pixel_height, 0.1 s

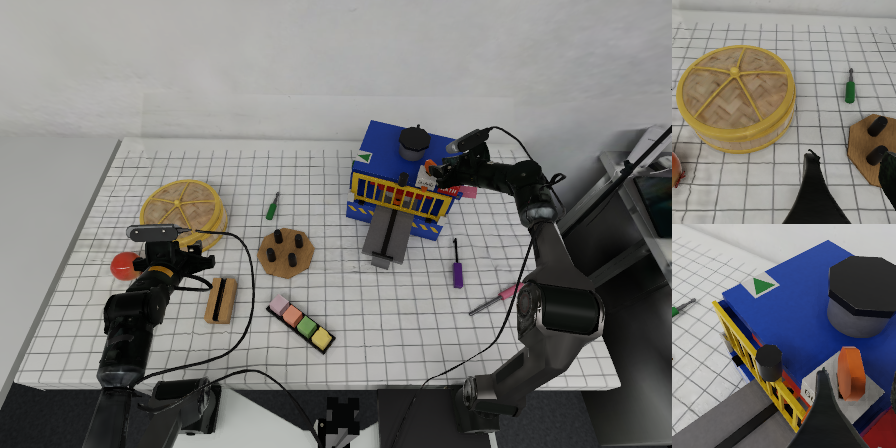R 261 634 583, -48 56 68, 82 1 57, 38. L -291 651 367, -4 58 81, 100 1 5, 40. Camera 910, 2 84 55, 100 -2 0

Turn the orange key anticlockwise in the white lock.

R457169315500512499501 L187246259500500500501
